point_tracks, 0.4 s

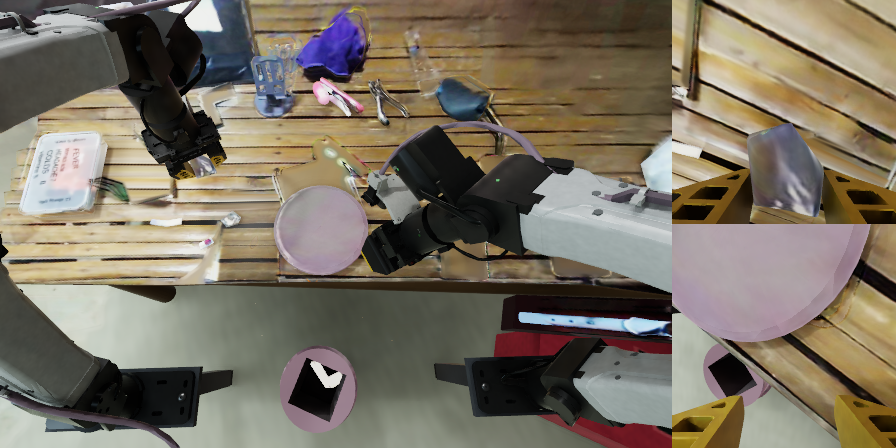R 77 40 523, -40 31 86, 78 -38 50, 44. L -231 -101 566, 0 38 93, 88 -44 18, 33. Camera 1037, 1 -37 -93
0: (434.1, 225.9, 0.419)
1: (370.0, 257.8, 0.507)
2: (398.3, 240.9, 0.539)
10: (169.6, 118.3, 0.455)
11: (216.6, 159.2, 0.571)
12: (187.1, 171.7, 0.561)

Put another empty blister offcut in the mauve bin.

0: (437.5, 195.0, 0.424)
1: (376.5, 227.7, 0.519)
2: (407.7, 216.8, 0.545)
10: (170.5, 119.3, 0.457)
11: (216.5, 160.5, 0.572)
12: (187.9, 172.6, 0.562)
